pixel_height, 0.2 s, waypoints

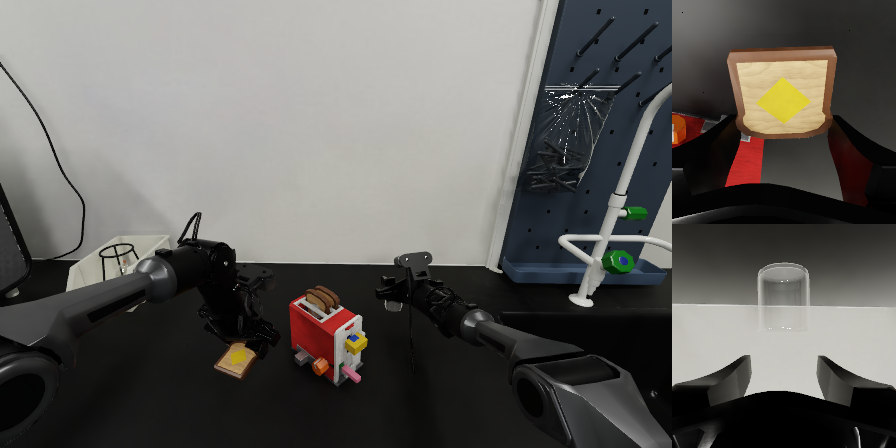R 156 442 686, -25 26 93, -97 -2 -25, 64. L -165 441 464, 15 94 31, -90 0 43, 67. Camera 531, 0 39 92, 100 0 0

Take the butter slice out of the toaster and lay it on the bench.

R397276101503499499501 L240359063489500506459
